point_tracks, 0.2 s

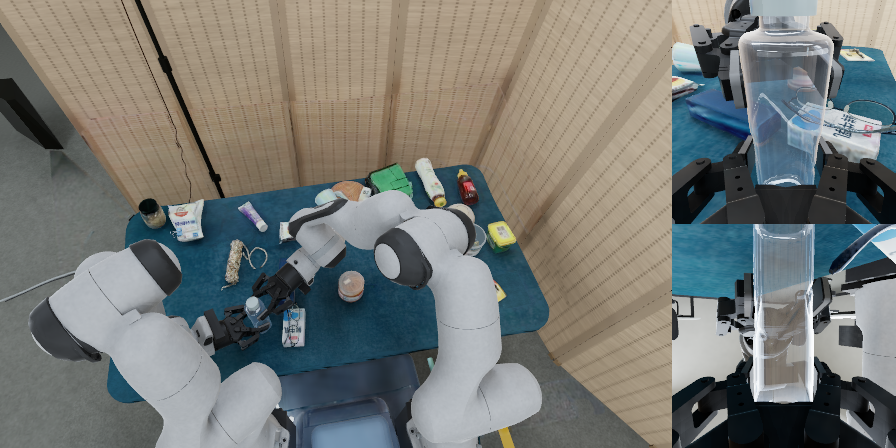R -228 244 1096, -70 66 -26, 70 58 -42, 46. L -227 283 1149, 81 -25 53, 53 69 -49, 50. Camera 1161, -2 -57 -82
0: (287.3, 279.7, 1.126)
1: (249.6, 301.4, 1.110)
2: (263.6, 316.8, 1.082)
10: (221.7, 334.0, 1.086)
11: (265.6, 327.8, 1.132)
12: (255.5, 308.7, 1.166)

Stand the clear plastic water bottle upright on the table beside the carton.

0: (287.6, 279.8, 1.128)
1: (253.6, 305.5, 1.104)
2: (260.4, 313.0, 1.091)
10: (221.8, 334.1, 1.086)
11: (262.7, 322.2, 1.142)
12: (258.3, 314.1, 1.156)
